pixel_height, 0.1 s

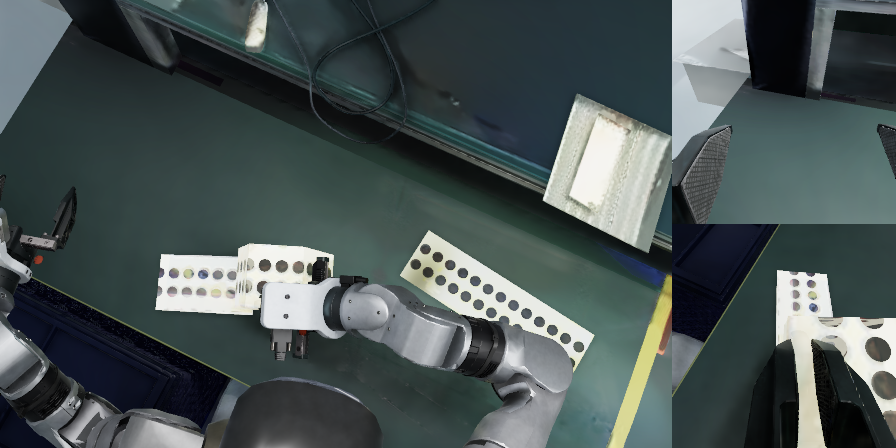R -83 820 94, -78 61 13, 6 -13 99, 9. L -355 777 227, 18 26 95, 98 -1 -18, 82. Camera 959, 0 97 23, 100 0 0

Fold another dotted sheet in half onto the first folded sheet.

R258306125500500500491 L035188182500500500500
